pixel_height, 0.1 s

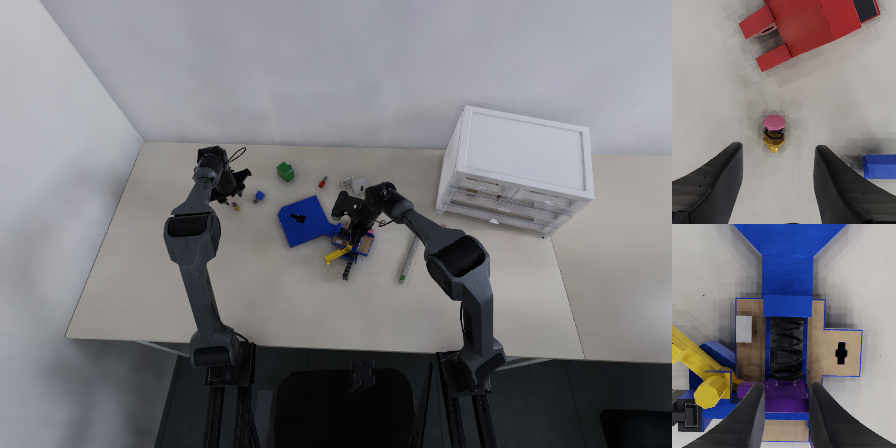R 48 913 455, -23 97 9, 37 1 93, 24. L -337 930 576, -7 99 9, 74 -1 67, 39. Camera 992, -1 89 46, 100 1 0

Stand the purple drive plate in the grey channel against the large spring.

R354228081500502501489 L232197063500500500501
